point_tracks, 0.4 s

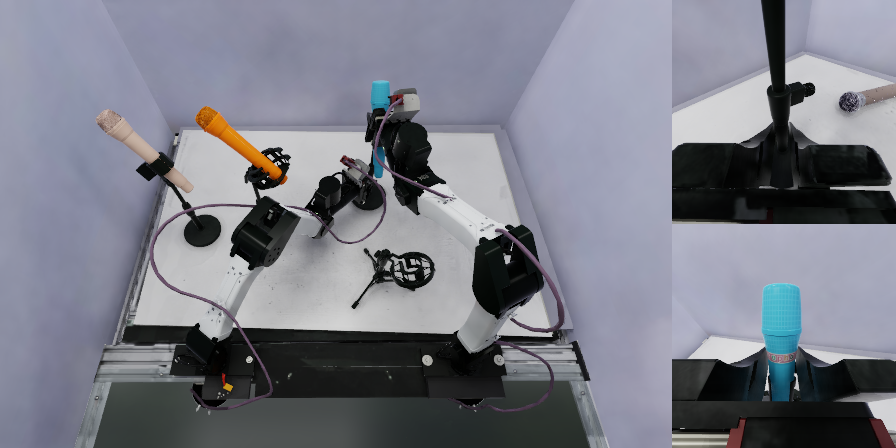R 102 -266 880, -21 -89 41, 97 -14 19, 37. L 109 -137 1101, 73 -60 33, 68 62 -38, 16. Camera 966, 0 -50 -87
0: (391.5, 154.8, 0.831)
1: (366.8, 115.7, 0.874)
2: (389.1, 113.7, 0.885)
10: (343.2, 201.8, 1.062)
11: (376.0, 182.4, 1.094)
12: (367.4, 175.5, 1.108)

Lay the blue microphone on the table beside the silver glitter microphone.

0: (396.7, 145.9, 0.813)
1: (376.4, 103.7, 0.850)
2: (384.2, 103.0, 0.855)
10: (342.5, 207.0, 1.076)
11: (373.0, 188.3, 1.119)
12: (368.4, 184.6, 1.127)
